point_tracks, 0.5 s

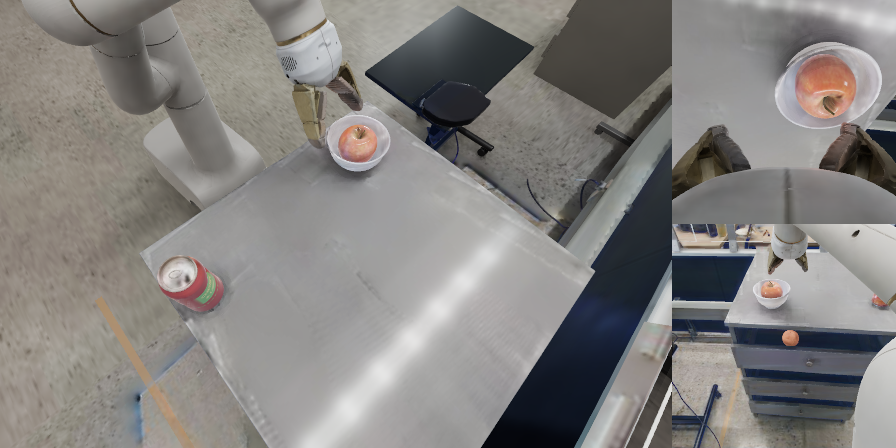R 4 -173 548, 35 66 67, 61 -70 38, 99. Camera 545, 1 -46 -89
0: (310.7, 56.0, 0.468)
1: (316.6, 146.0, 0.526)
2: (357.8, 106.7, 0.571)

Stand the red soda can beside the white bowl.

0: (267.7, 74.0, 0.439)
1: (274.9, 168.3, 0.491)
2: (327.9, 128.3, 0.534)
